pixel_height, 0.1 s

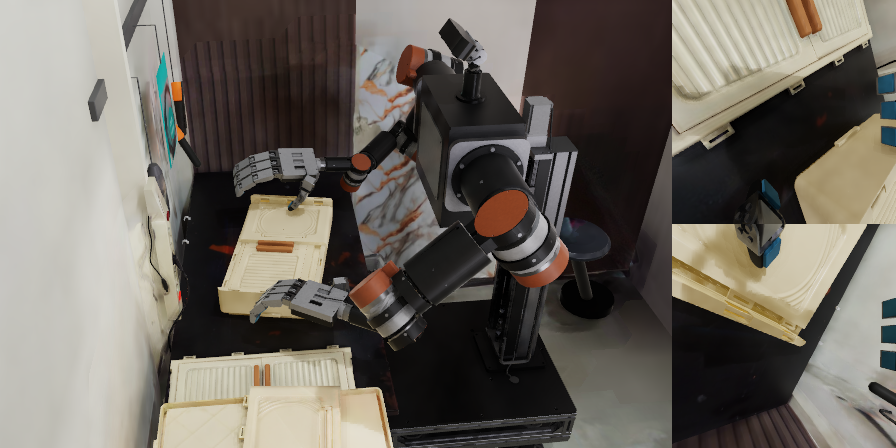R -188 1183 1880, -34 89 29, 89 41 -22, 140, tips -101 -35 149, -163 -200 128, -134 -218 126, -104 -235 124. L -72 1260 1395, -11 99 9, -99 -10 -11, 144, tips -104 36 147, -157 204 127, -127 222 126, -95 234 127. Camera 1322, 0 56 83, 100 0 0

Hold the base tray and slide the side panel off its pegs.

R280198140499501501502r500500500 L309319062500500500501t499500500i500501500m500500500r500500500
